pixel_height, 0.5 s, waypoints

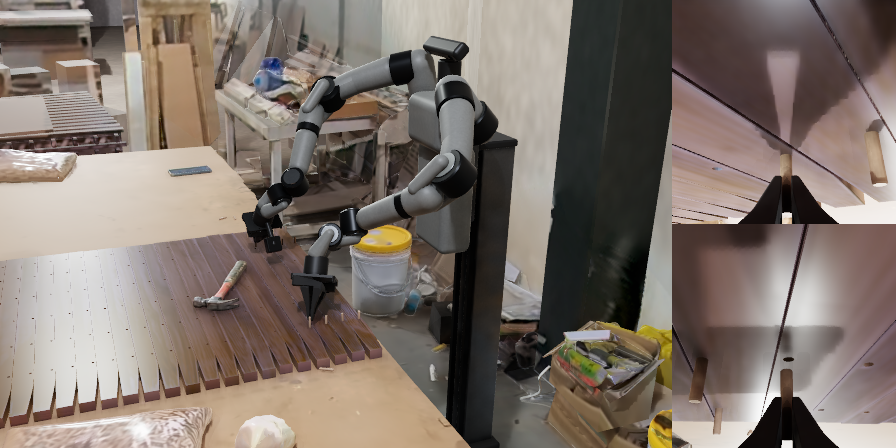R -228 770 1988, -26 83 49, -89 -1 -46, 4. L -58 779 1526, -10 82 -57, 98 0 -17, 4. Camera 826, 0 34 94, 100 0 0

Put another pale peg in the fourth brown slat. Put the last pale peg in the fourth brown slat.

R257240051500498500498 L311315047500500500498
